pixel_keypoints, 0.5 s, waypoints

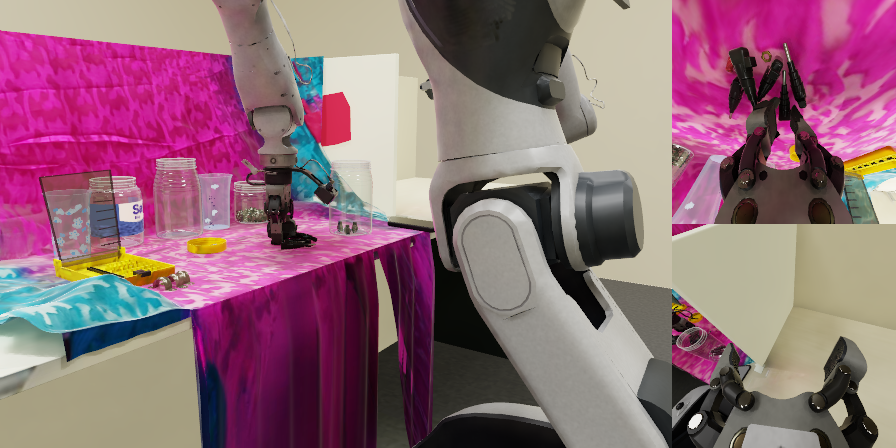R 237 -371 1605, -93 23 28, 25 -15 96, 121. L -118 29 1212, 1 98 18, -12 18 -98, 13. Camera 274, 0 -98 -19

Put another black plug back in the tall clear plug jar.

L442356496462438516460436504
